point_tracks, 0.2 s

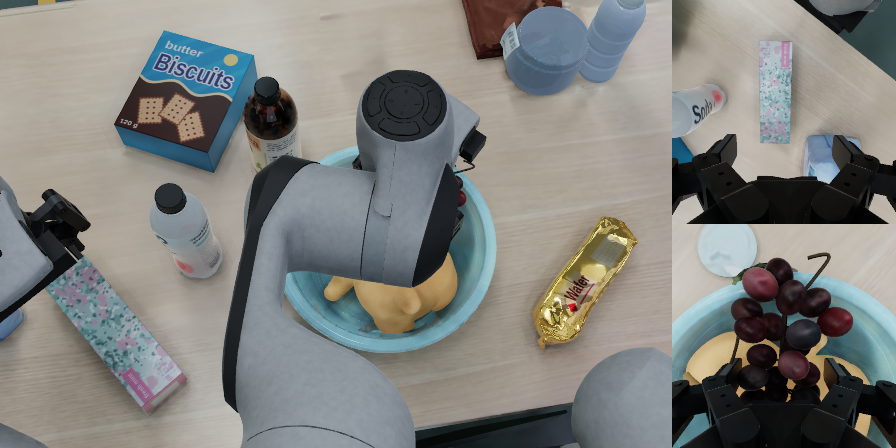R 88 -17 936, 10 25 96, 79 58 -23, 73. L -293 55 744, 0 37 93, -73 63 -25, 85. Camera 944, 0 -37 -93
0: (406.9, 180.8, 0.820)
1: (377.7, 188.8, 0.946)
2: (438.7, 232.0, 0.925)
10: (-17.9, 236.3, 0.633)
11: (-10.3, 315.6, 0.731)
12: (79.2, 245.6, 0.758)

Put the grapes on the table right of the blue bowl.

0: (406.5, 181.0, 0.820)
1: (390.3, 198.1, 0.942)
2: (425.2, 222.8, 0.930)
10: (-17.7, 236.6, 0.633)
11: (-10.2, 315.8, 0.731)
12: (79.3, 245.9, 0.758)
